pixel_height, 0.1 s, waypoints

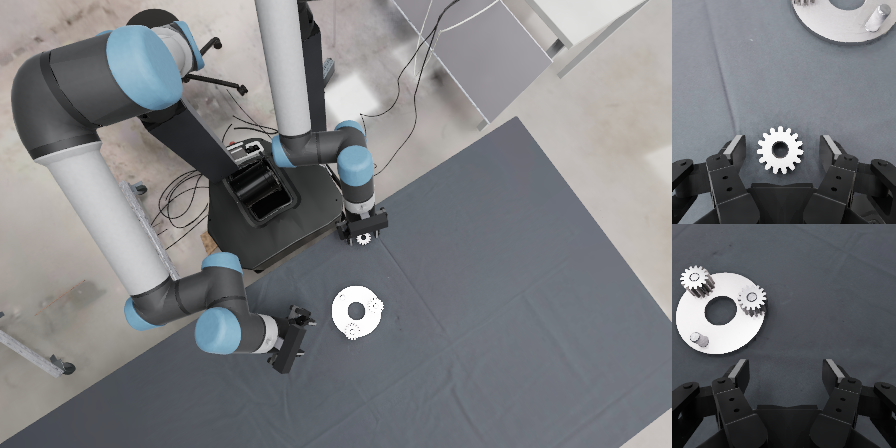R -77 827 -141, 47 86 -18, -38 1 -92, 65. L 76 892 118, 13 89 -43, -96 -1 -30, 65. Camera 926, 0 99 17, 100 0 0

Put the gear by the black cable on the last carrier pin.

R287338107498493498501 L363237029501500500501
